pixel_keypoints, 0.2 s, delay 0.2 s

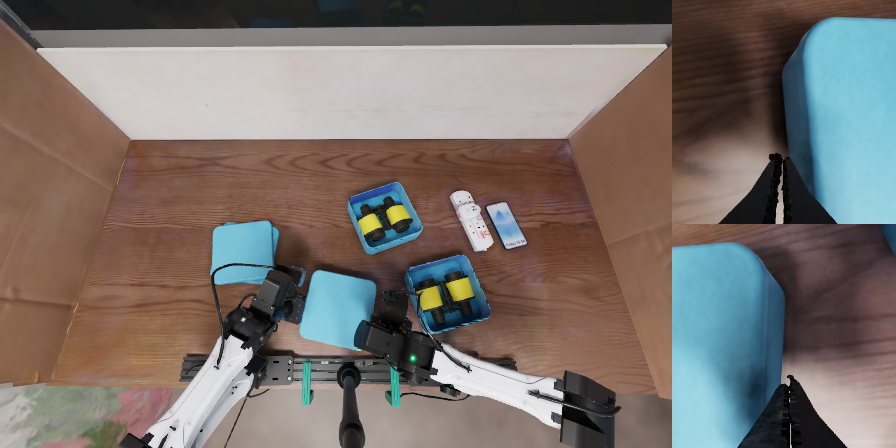R 119 249 793, -11 -9 99, 98 18 12, 0. L -102 204 813, 32 1 95, 93 20 -32, 0. Camera 898, -1 -38 -93

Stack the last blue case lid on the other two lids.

R550667501534636500541638501 L447630500471615500465612500
